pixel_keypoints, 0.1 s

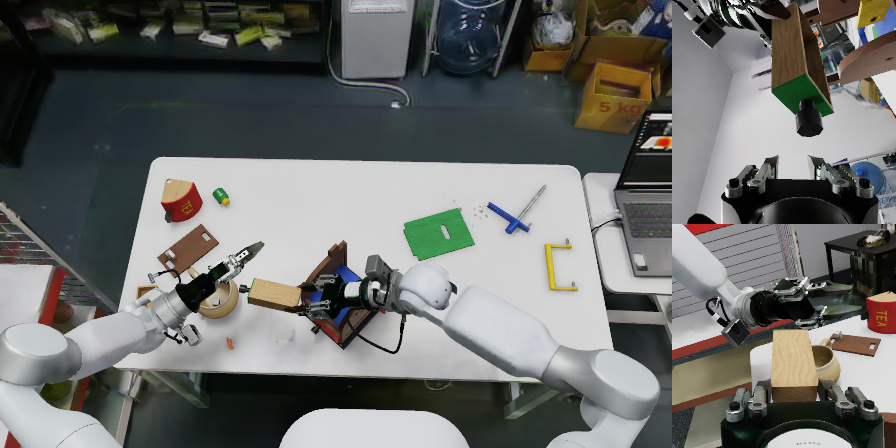R -93 159 1189, -89 12 45, 22 -74 63, 48. L -164 47 1201, 80 -59 8, -1 13 99, 33. Camera 1338, -2 -46 -89

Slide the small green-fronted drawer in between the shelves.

R514595497461609508464594485 L377583500425534503422531497
